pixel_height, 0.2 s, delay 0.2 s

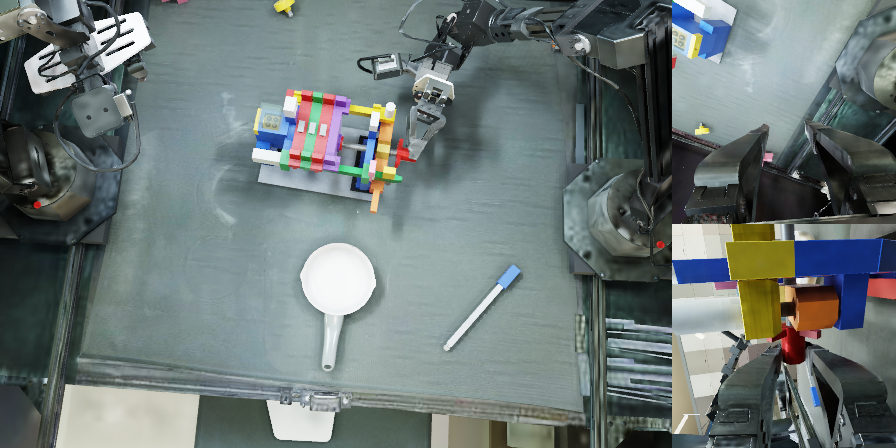R 124 941 336, -38 17 -91, 4 98 17, 20. L -278 768 375, 11 99 4, -92 12 -37, 31. Camera 1031, 0 97 23, 100 0 0

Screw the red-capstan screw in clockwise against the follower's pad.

R413153091478501505480 L126082263500500500501
